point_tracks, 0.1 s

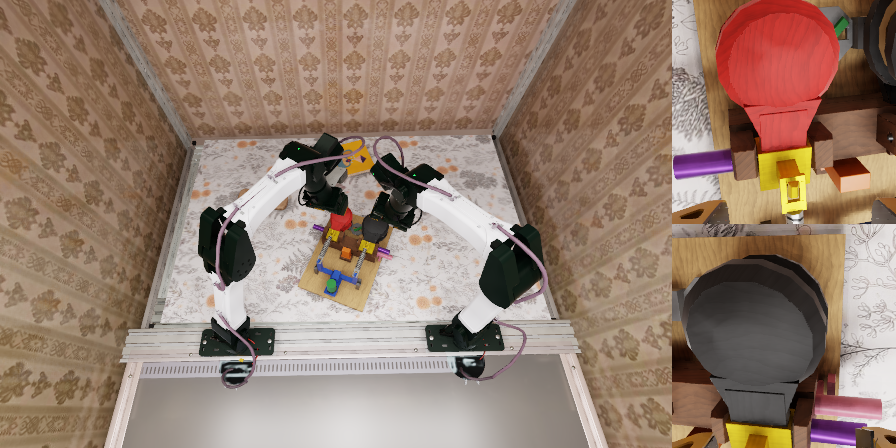R 141 -9 915, -10 31 94, 92 39 -3, 47. L -13 -42 923, 28 42 86, 89 23 -40, 47. Camera 958, -3 -49 -87
0: (399.4, 204.6, 0.802)
1: (375.9, 215.9, 0.916)
2: (398.5, 225.3, 0.914)
10: (317.1, 186.6, 0.819)
11: (342.1, 211.6, 0.910)
12: (320.8, 206.4, 0.937)

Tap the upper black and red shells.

0: (406.6, 206.5, 0.771)
1: (378.1, 216.4, 0.885)
2: (405.9, 228.0, 0.884)
10: (310.3, 187.4, 0.796)
11: (338.5, 213.9, 0.884)
12: (312.5, 207.4, 0.915)
